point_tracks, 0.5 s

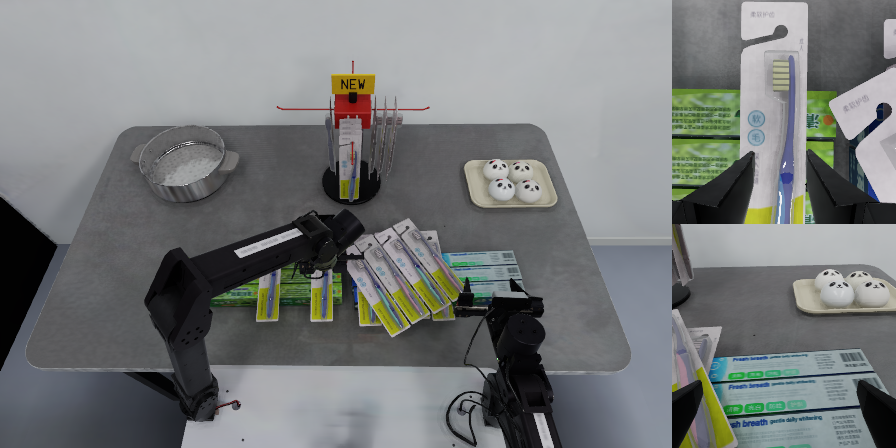R 332 128 878, 4 -66 75, 100 4 -2, 92. L -28 94 940, 0 25 97, 100 -3 1, 30. Camera 918, -2 -56 -83
0: (504.2, 330.5, 0.788)
1: (463.3, 281.9, 0.879)
2: (515.4, 284.3, 0.877)
10: (322.4, 255.7, 0.824)
11: (334.7, 264.3, 0.940)
12: (313.2, 264.9, 0.940)

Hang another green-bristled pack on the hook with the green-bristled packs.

10: (323.3, 257.1, 0.844)
11: (335.5, 265.4, 0.960)
12: (314.5, 265.9, 0.960)
